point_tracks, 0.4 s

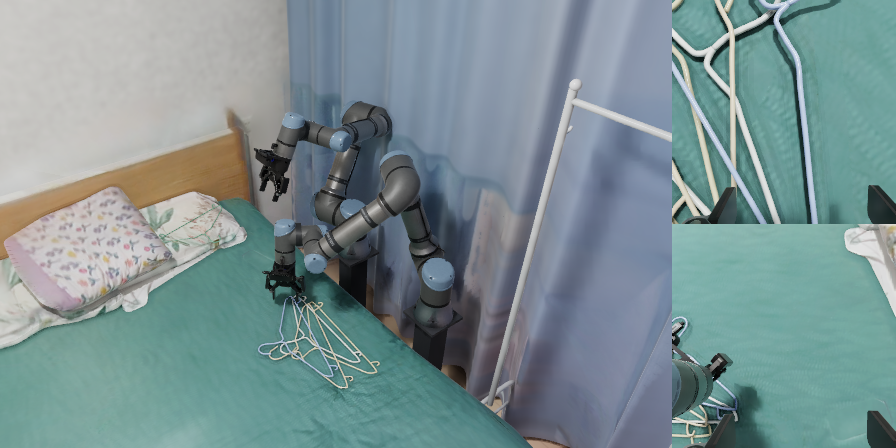R -256 -103 2178, -35 89 31, -60 -46 65, 88. L -192 289 2213, -2 91 41, -99 -8 12, 88. Camera 1598, 0 -81 -58
0: (278.0, 167.1, 2.141)
1: (275.6, 202.7, 2.143)
2: (260.5, 190.4, 2.213)
10: (285.4, 272.1, 2.164)
11: (272.0, 298.5, 2.219)
12: (299.6, 301.1, 2.206)

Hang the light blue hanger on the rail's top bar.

10: (285.6, 274.5, 2.168)
11: (277.3, 301.2, 2.220)
12: (294.7, 302.9, 2.212)
